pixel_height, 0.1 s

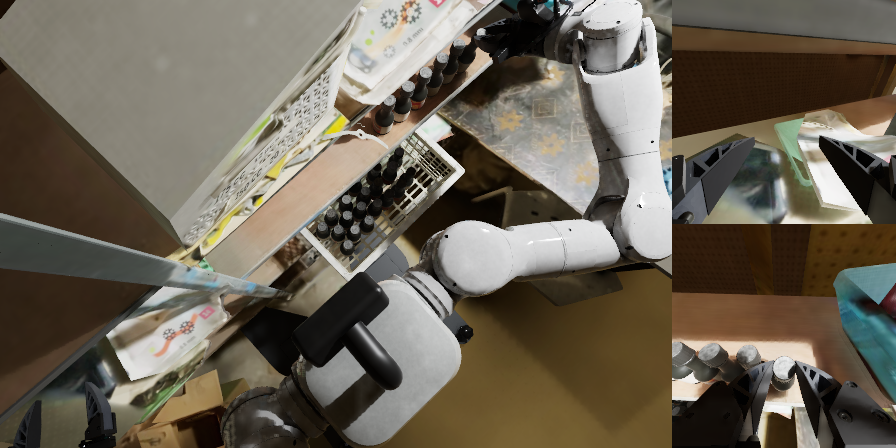R 321 726 550, -54 64 54, 71 0 71, 26. L -439 657 -158, -34 26 90, 94 1 35, 90. Camera 858, 0 98 19, 100 0 0

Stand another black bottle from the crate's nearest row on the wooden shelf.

R484038127499500499486
